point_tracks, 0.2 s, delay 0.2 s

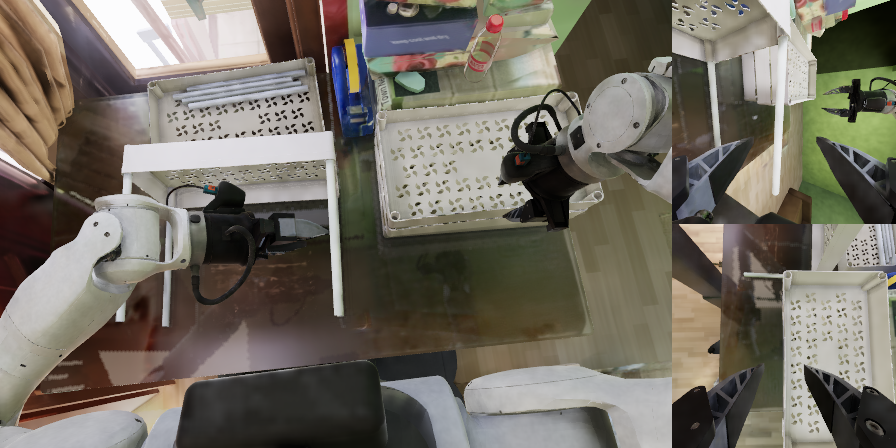R 261 -40 689, -22 28 94, -9 -96 26, 47. L -41 25 697, 90 0 43, 42 -26 -87, 79. Camera 892, -4 -26 -96
0: (566.9, 165.2, 0.576)
1: (516.0, 219.0, 0.680)
2: (507.3, 176.1, 0.697)
10: (228.6, 241.6, 0.645)
11: (321.5, 232.8, 0.654)
12: (297.4, 247.5, 0.740)

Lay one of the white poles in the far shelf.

0: (566.8, 165.3, 0.576)
1: (516.1, 219.3, 0.680)
2: (507.2, 175.9, 0.698)
10: (233.5, 241.6, 0.647)
11: (326.2, 237.5, 0.661)
12: (298.4, 249.6, 0.746)
